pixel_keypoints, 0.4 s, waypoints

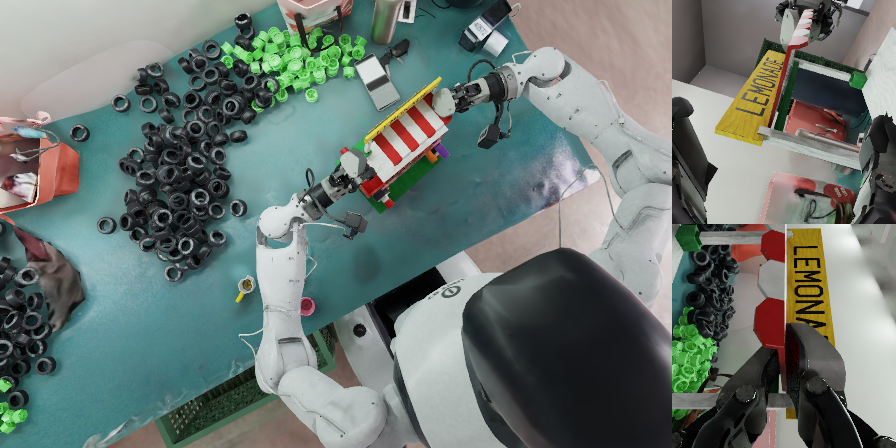R 222 -258 967, -94 35 -1, -2 -7 -100, 3. L 75 -133 971, 83 -54 -16, 28 15 95, 100. Camera 1265, 0 -4 -100

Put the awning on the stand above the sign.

R645305522596331509598329516 L489454499538422502527398496
